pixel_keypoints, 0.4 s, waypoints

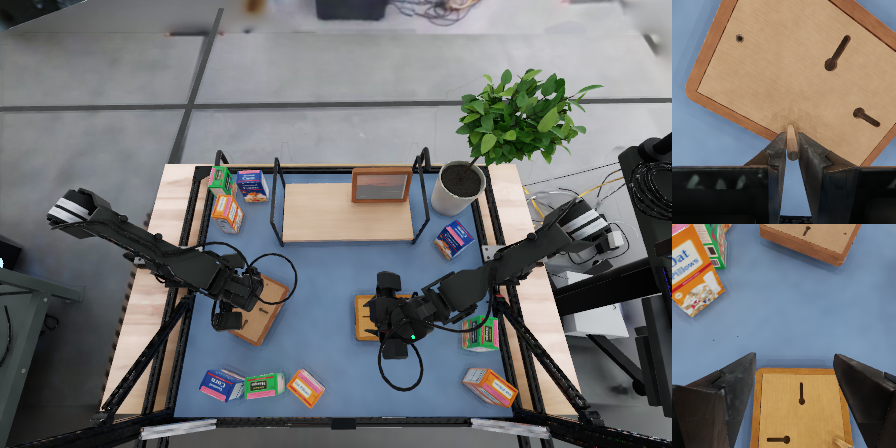R 78 225 754, -67 31 67, -1 -91 41, 52. L -260 196 840, 4 43 90, 8 90 -43, 7. Camera 920, 0 -41 -91

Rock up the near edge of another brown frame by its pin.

R569643495528669507528618497 L435594495442617498448608492
